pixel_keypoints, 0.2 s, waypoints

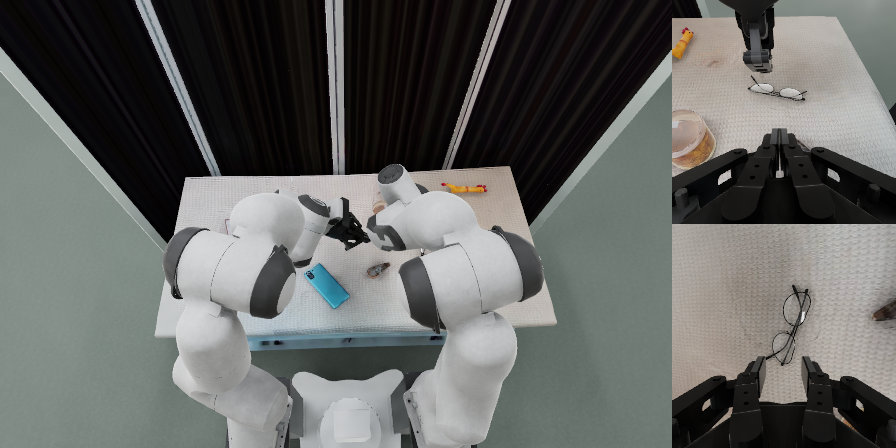R 258 32 1252, 38 48 79, -93 22 31, 34. L 92 42 1226, 79 31 53, -1 86 -50, 1. Camera 1240, -2 -50 -87

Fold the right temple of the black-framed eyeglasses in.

R573486497590512497575516496 L499502500530523502530518498
